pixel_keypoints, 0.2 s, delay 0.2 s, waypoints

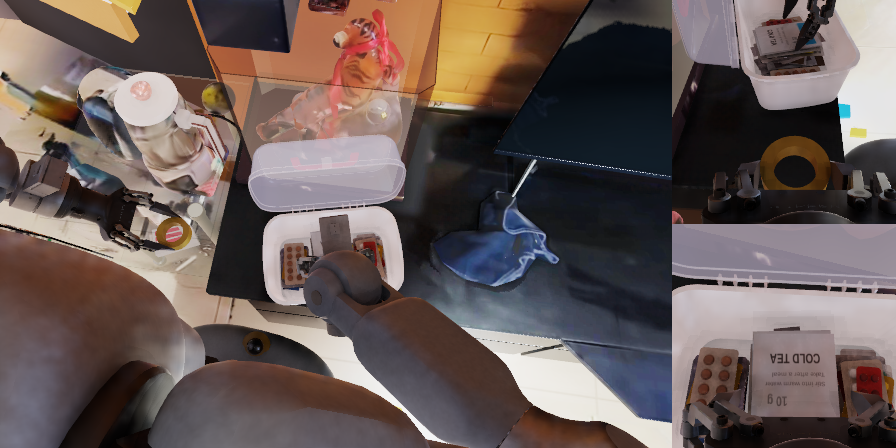R -3 65 867, -5 -5 100, 99 -13 4, 94. L -297 16 814, 68 32 66, -9 93 -36, 60. Camera 908, 0 -36 -93

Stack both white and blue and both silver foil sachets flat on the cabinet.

R501563515470554513525544513 L272481499335541501342486498
